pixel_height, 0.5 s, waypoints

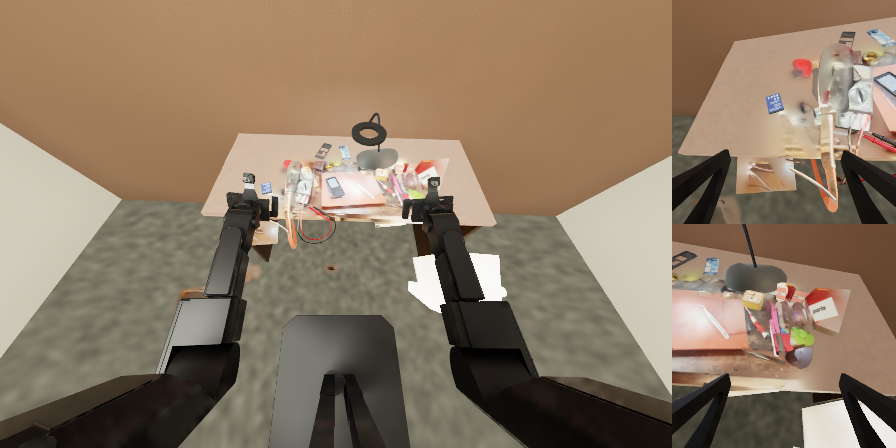R 293 511 387, 10 52 85, 99 -16 -2, 99. L -256 508 392, -10 53 84, 99 17 2, 99. Base. Camera 683, 1 87 50, 100 -1 0

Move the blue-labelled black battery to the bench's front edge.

R421201172500500500499 L259198175500500500499 B525503500
